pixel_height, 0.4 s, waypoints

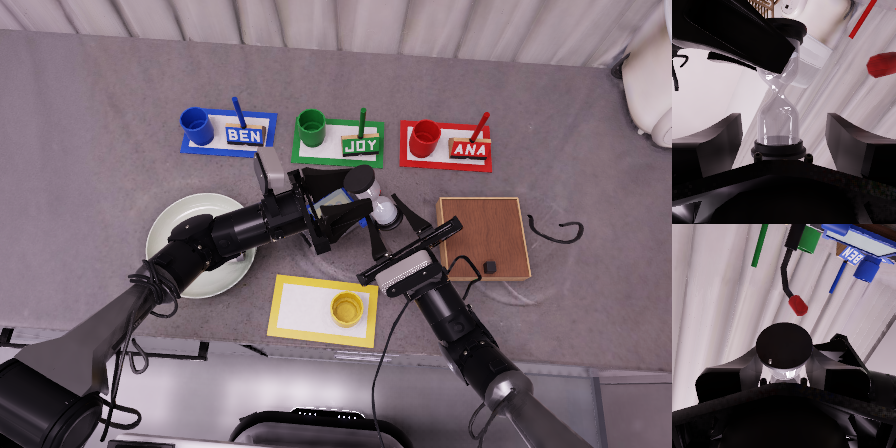R 75 584 241, -47 -3 88, -83 35 -43, 41. L 30 547 255, 94 -4 34, -29 45 85, 67. Camera 762, 1 94 35, 100 -1 0

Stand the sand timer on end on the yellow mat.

R384211178500500500459 L365188218501501499501
